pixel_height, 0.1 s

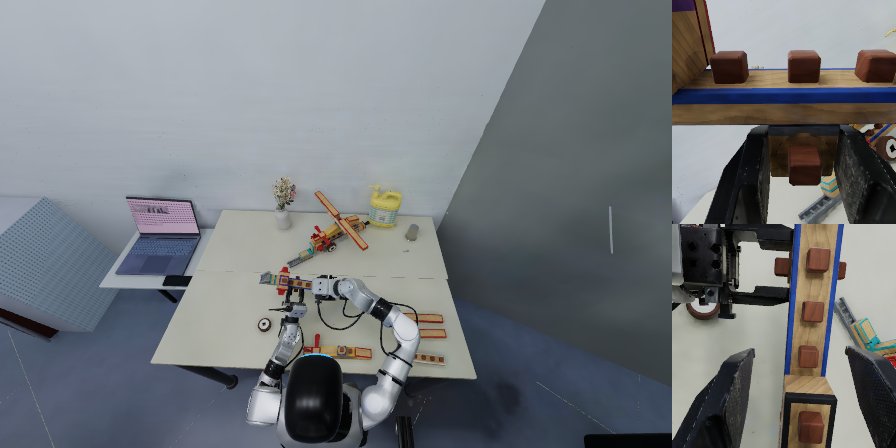R -70 832 409, -69 65 31, 4 -40 91, 51. L -152 863 436, 9 -35 93, 90 43 8, 31. Camera 1066, 0 76 65, 100 1 0

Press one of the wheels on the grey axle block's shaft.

R315286237498504499501 L297284205501500501469
